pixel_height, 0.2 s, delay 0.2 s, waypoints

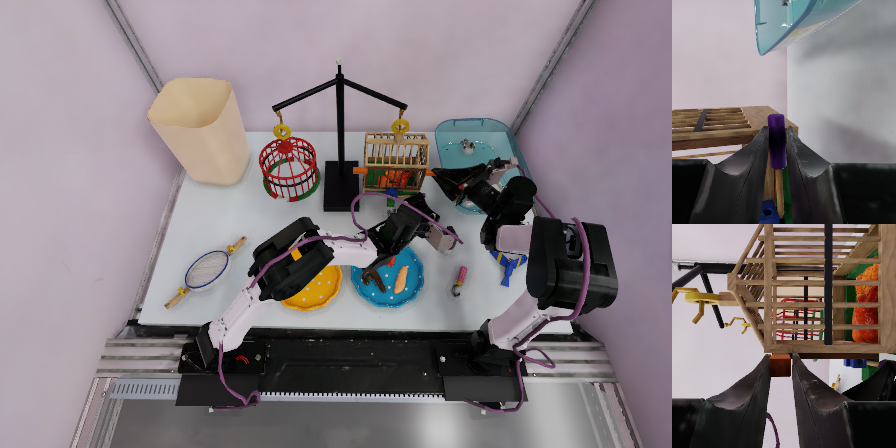R 237 640 527, -60 -3 80, 0 100 4, 14. L 210 731 511, 67 21 71, -3 97 -26, 12. Camera 849, -2 86 51, 100 3 0

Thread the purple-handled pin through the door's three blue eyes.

R437174207498498501486 L423199121501501498488
